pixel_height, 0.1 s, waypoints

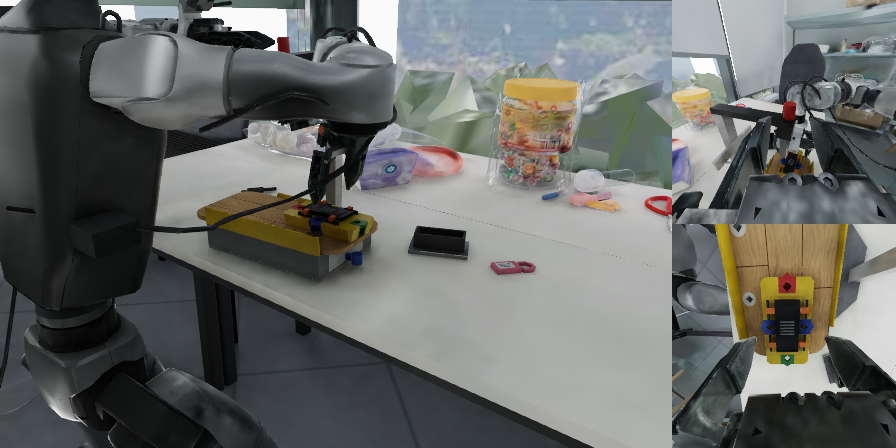R -3 248 723, -17 98 12, 57 0 82, 75. L -103 57 776, 95 -1 -30, -30 -2 -95, 41. Camera 359, 0 38 92, 100 0 0

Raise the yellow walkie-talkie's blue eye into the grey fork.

R338194107487502481510 L261043302500501500501
